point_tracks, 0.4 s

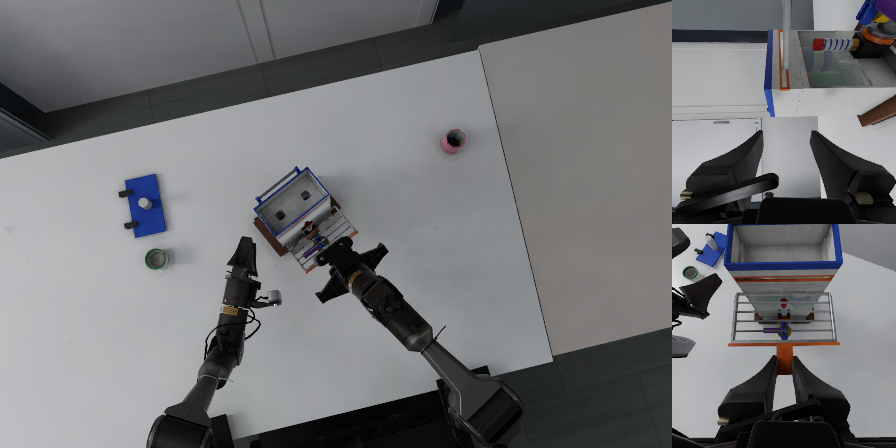R 10 79 1304, -31 -24 92, 79 -61 11, 20. L -183 44 1320, 18 -97 19, -3 18 98, 61. Camera 1499, 0 -15 -99
0: (360.6, 280.7, 1.193)
1: (333.1, 268.1, 1.302)
2: (348.3, 256.3, 1.306)
10: (236.8, 301.5, 1.298)
11: (250.9, 247.7, 1.360)
12: (246.8, 241.9, 1.281)

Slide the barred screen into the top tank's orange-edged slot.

0: (357.3, 277.1, 1.193)
1: (334.0, 261.5, 1.302)
2: (341.6, 255.6, 1.304)
10: (236.8, 301.5, 1.298)
11: (250.8, 247.7, 1.360)
12: (246.8, 241.9, 1.281)
